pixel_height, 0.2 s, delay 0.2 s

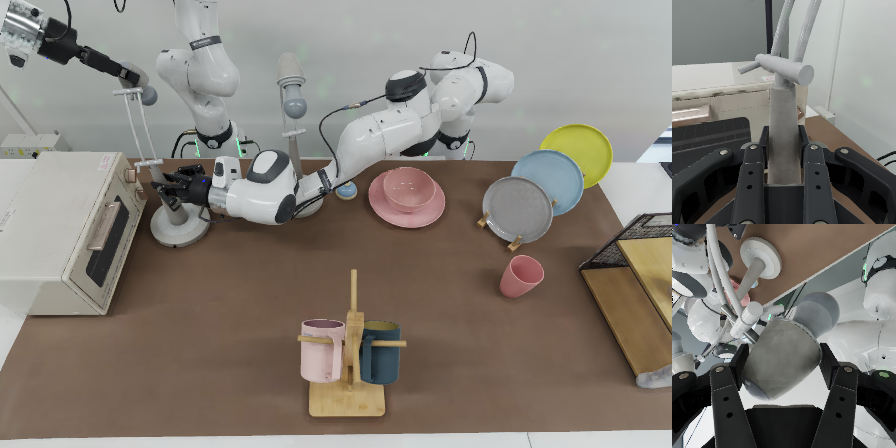R -436 502 756, 70 68 23, -59 35 73, 67. L -409 703 629, -93 14 34, 34 -1 94, 28. Camera 887, 2 81 59, 100 -3 0

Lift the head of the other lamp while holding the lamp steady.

R118074439551498515460 L161180182499501500472
